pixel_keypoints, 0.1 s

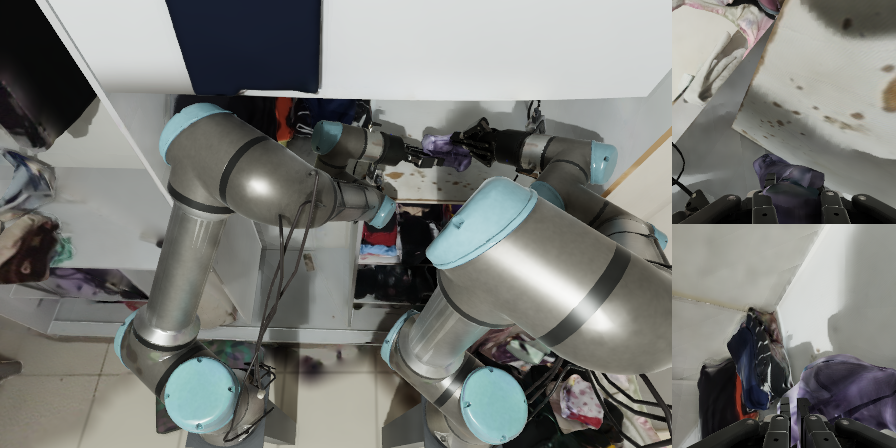R 289 -203 936, -64 -30 71, 44 62 65, 9. L 252 -165 999, 91 9 39, -31 -47 83, 33. Camera 842, 0 -51 -86

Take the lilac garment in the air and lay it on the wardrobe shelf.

R669386498617357484624390512 L558392500596401487601405514
